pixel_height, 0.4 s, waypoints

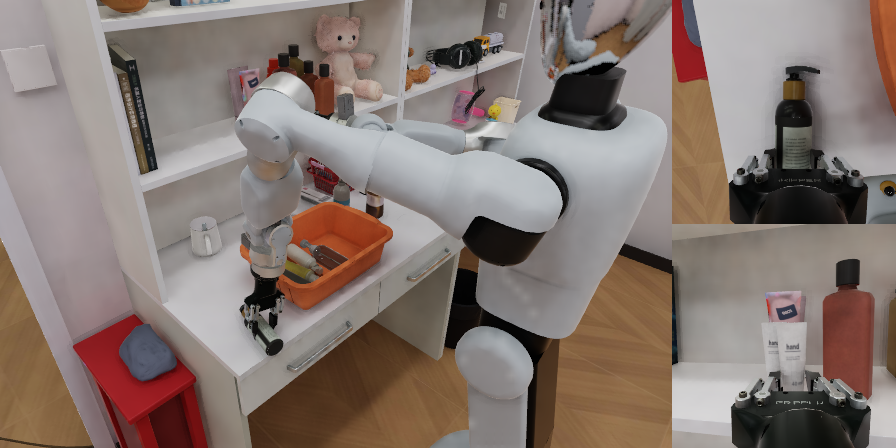R -159 438 1303, -83 2 56, 56 4 83, 31. L -174 816 821, -11 99 -7, 80 13 58, 41. Camera 835, 0 53 85, 100 0 0

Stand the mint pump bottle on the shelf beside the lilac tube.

R280115397500500500475 L263330030500500500482
